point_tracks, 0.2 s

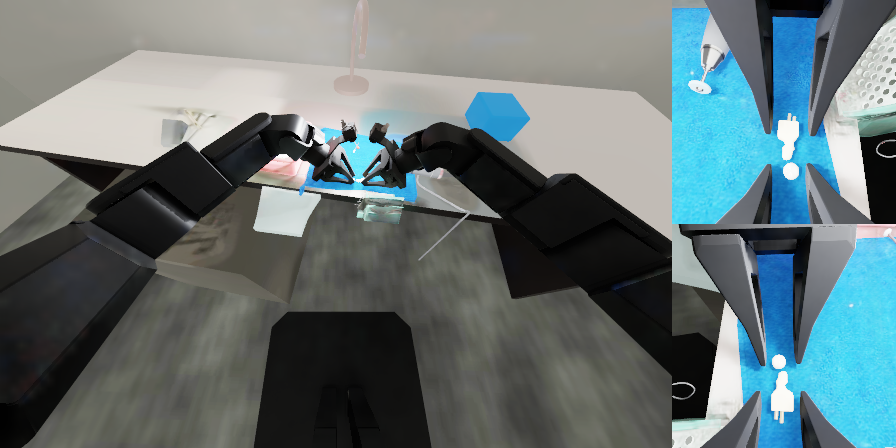R 79 -117 481, -72 23 65, 17 -85 49, 25. L 36 -121 488, 76 40 52, -11 85 -51, 21. Base. Camera 376, 0 -50 -86
0: (413.1, 156.5, 0.403)
1: (365.9, 184.9, 0.470)
2: (367.5, 172.1, 0.492)
10: (312.1, 149.2, 0.426)
11: (349.4, 183.2, 0.477)
12: (350.5, 171.8, 0.498)
base: (0.000, 0.000, 0.000)

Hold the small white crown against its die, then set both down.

0: (413.1, 156.6, 0.403)
1: (366.0, 185.2, 0.470)
2: (367.6, 172.1, 0.493)
10: (312.0, 149.3, 0.426)
11: (349.5, 183.4, 0.477)
12: (350.6, 171.7, 0.498)
